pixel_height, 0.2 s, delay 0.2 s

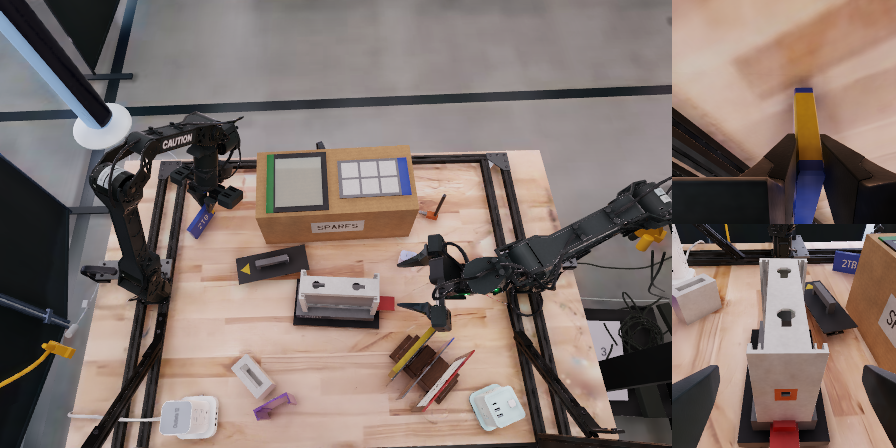R 135 838 243, -90 43 5, 5 -1 100, 79. L -347 988 497, -18 91 -38, 89 -1 -45, 12. Camera 1034, 0 91 41, 100 1 0

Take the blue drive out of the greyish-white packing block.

R403285196500500500501 L207209044499500500488
